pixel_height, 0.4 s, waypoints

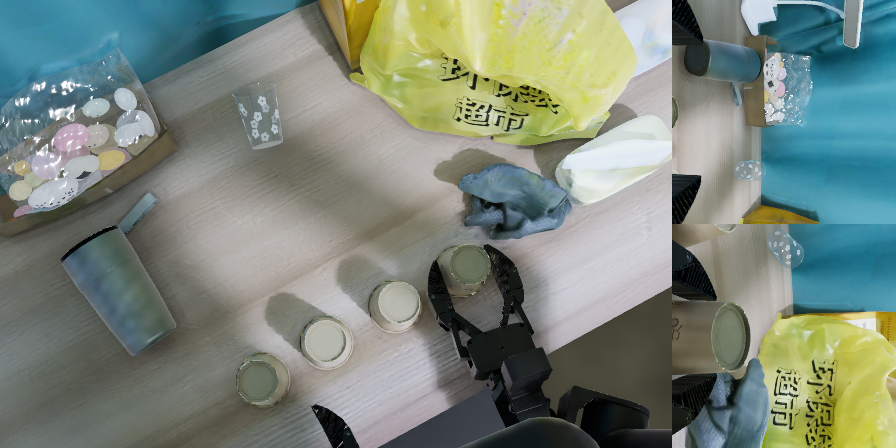R 167 1060 130, -30 24 92, 95 1 31, 66. L -79 921 -69, -45 25 86, 89 0 46, 105. Camera 1099, 0 99 17, 100 0 0

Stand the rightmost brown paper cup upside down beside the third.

R468264064499500499510 L266421178500500500500
